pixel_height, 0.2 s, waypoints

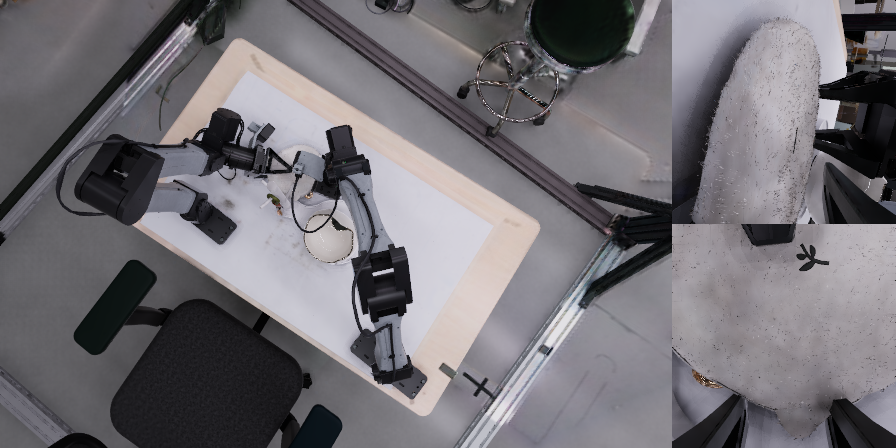R -45 990 220, -40 91 10, 29 2 96, 49. L -139 977 243, 88 44 -17, 44 -90 -6, 50. Camera 1008, 0 99 10, 100 0 0

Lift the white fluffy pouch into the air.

R320180018500500500502 L284170031500500500496
